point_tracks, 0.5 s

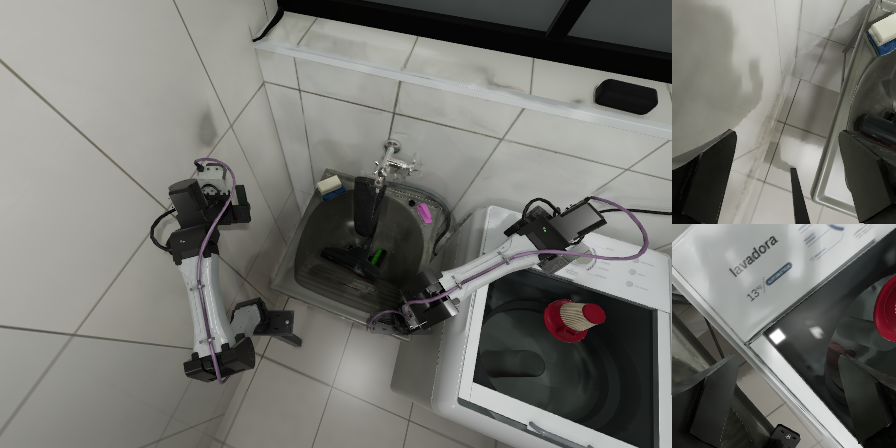R 516 65 734, 60 4 80, 53 73 -43, 87. L -295 -52 785, 2 -49 87, 100 1 -2, 87. Camera 970, -2 -46 -89
0: (529.5, 250.4, 0.638)
1: (515.1, 233.5, 0.757)
2: (548.7, 264.9, 0.711)
10: (214.5, 227.0, 0.680)
11: (250.5, 205.8, 0.784)
12: (212.9, 205.5, 0.786)

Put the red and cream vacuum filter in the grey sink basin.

0: (545.8, 268.8, 0.625)
1: (543.4, 250.8, 0.730)
2: (572.0, 289.1, 0.679)
